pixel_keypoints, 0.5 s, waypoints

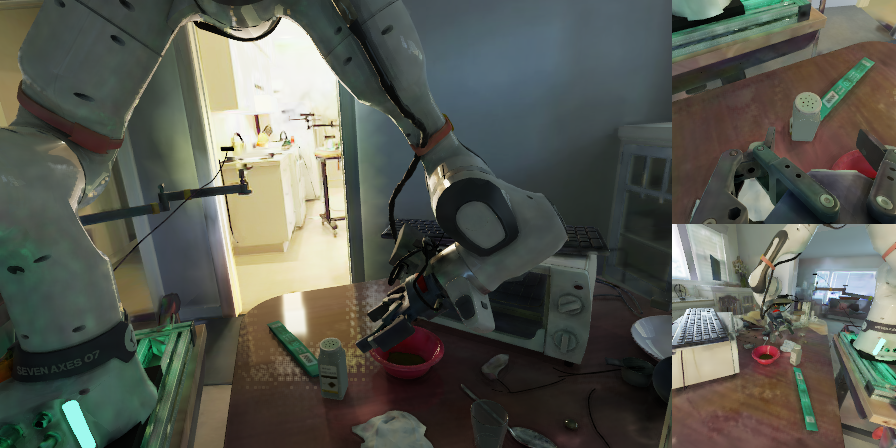R 50 187 627, -71 58 40, 28 -28 92, 88. Camera 493, -8 -96 -28

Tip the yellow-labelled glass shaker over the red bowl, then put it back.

done
